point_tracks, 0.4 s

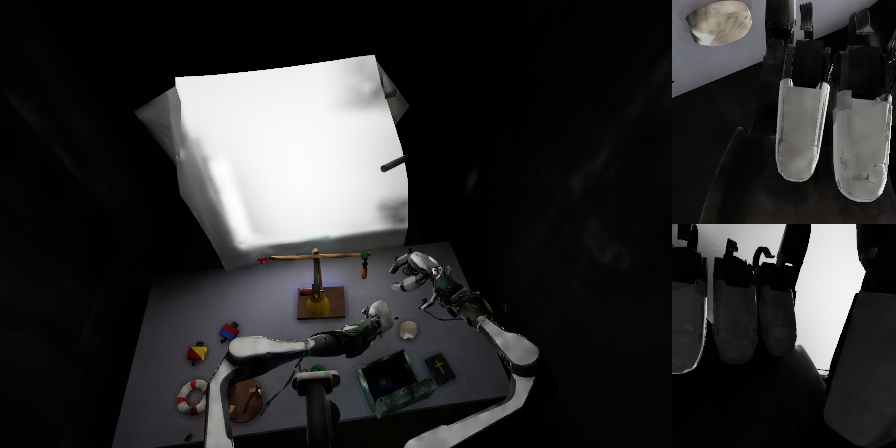R 188 175 1146, -98 10 17, -5 74 -67, 38, tips 43 99 67, 46 35 74, 27 72 3, 40 72 -13, 54 69 -27. L 116 349 1184, 3 65 76, 62 -60 50, 67, tips 29 -109 70, 24 -18 73, 28 -67 7, 43 -64 -4, 59 -60 -15. Camera 1175, -3 -65 -76
0: (432.7, 275.6, 1.125)
1: (393.9, 270.9, 1.166)
2: (395.0, 285.9, 1.127)
3: (0.043, 0.099, 0.067)
4: (0.046, 0.035, 0.074)
5: (0.027, 0.072, 0.003)
6: (0.040, 0.072, -0.013)
7: (0.054, 0.069, -0.027)
10: (372.8, 312.1, 1.093)
11: (378.2, 319.4, 1.206)
12: (363.4, 339.0, 1.162)
13: (0.029, -0.109, 0.070)
14: (0.024, -0.018, 0.073)
15: (0.028, -0.067, 0.007)
16: (0.043, -0.064, -0.004)
17: (0.059, -0.060, -0.015)

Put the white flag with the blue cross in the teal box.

0: (432.7, 275.6, 1.125)
1: (393.8, 270.1, 1.168)
2: (395.1, 286.7, 1.125)
3: (0.043, 0.098, 0.066)
4: (0.046, 0.036, 0.073)
10: (372.0, 311.5, 1.095)
11: (378.0, 318.1, 1.209)
12: (362.2, 339.0, 1.162)
14: (0.025, -0.018, 0.073)
